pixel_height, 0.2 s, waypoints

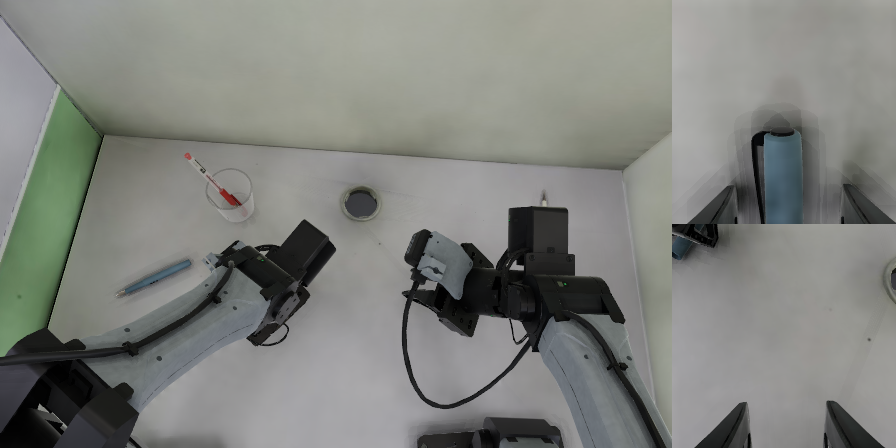R 110 658 172, -66 71 27, 39 1 92, 33. L -104 751 160, -13 98 14, 72 0 70, 44. Camera 765, 0 93 37, 100 0 0

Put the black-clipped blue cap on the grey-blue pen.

R416284106500500500501 L267308012500500501498
